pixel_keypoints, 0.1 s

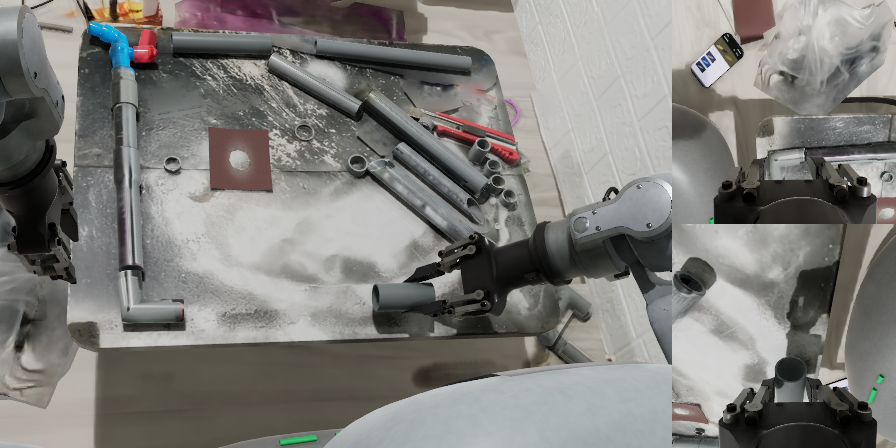R 85 86 919, -78 30 55, 9 92 -38, 32. L -256 31 755, -2 47 88, -11 -88 46, 44. Camera 841, 22 -47 -85

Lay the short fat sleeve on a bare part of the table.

R658570508567591506572638510 L198455500239502501236597499
